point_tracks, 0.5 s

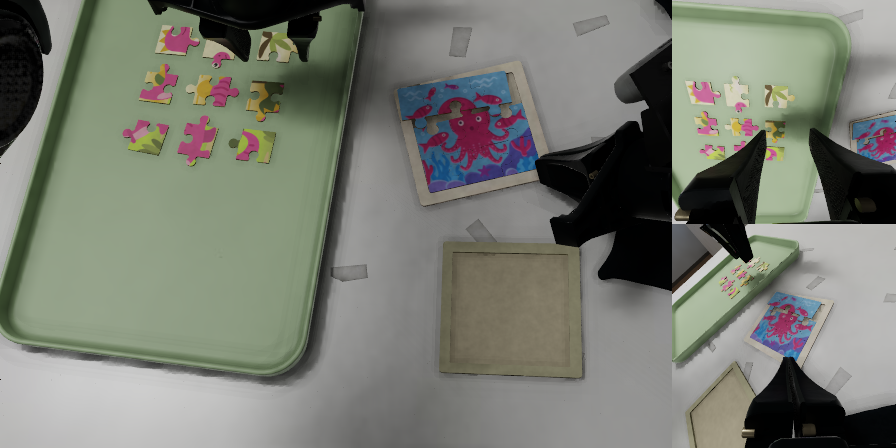R 170 -43 736, -62 -11 78, 71 -49 50, 0. L -50 -148 775, 14 37 92, 99 2 -16, 45. Camera 709, -14 -36 -92
0: (692.6, 180.8, 0.643)
1: (544.7, 175.3, 0.731)
2: (559.9, 163.4, 0.741)
10: (242.1, -48.3, 0.664)
11: (313.8, 44.3, 0.770)
12: (237.1, 44.8, 0.780)

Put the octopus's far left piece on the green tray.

0: (691.2, 178.1, 0.645)
1: (543.2, 172.2, 0.732)
2: (558.3, 160.3, 0.742)
10: (412.3, -0.9, 0.641)
11: (460.6, 86.3, 0.747)
12: (379.3, 98.4, 0.752)
